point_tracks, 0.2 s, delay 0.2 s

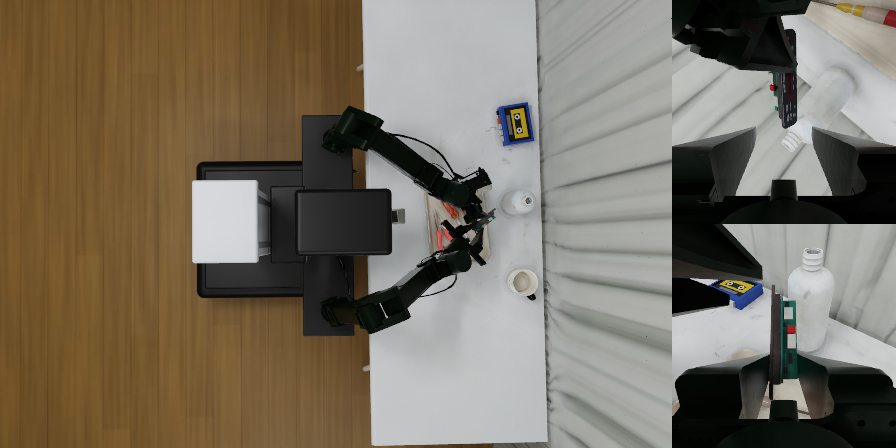R 419 7 1875, 65 -62 45, 68 73 2, 22. L 415 -44 1822, 78 30 56, -19 -74 65, 52. Camera 2009, 1 -2 -100
0: (455.6, 252.5, 1.821)
1: (473.8, 221.3, 1.874)
2: (483.4, 231.7, 1.875)
10: (452.9, 195.2, 1.755)
11: (477.1, 199.7, 1.845)
12: (485.5, 217.9, 1.799)

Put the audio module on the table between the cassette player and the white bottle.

0: (455.8, 252.0, 1.820)
1: (476.7, 222.6, 1.871)
2: (482.8, 229.5, 1.871)
10: (455.2, 197.1, 1.757)
11: (478.5, 201.6, 1.849)
12: (487.1, 219.5, 1.803)
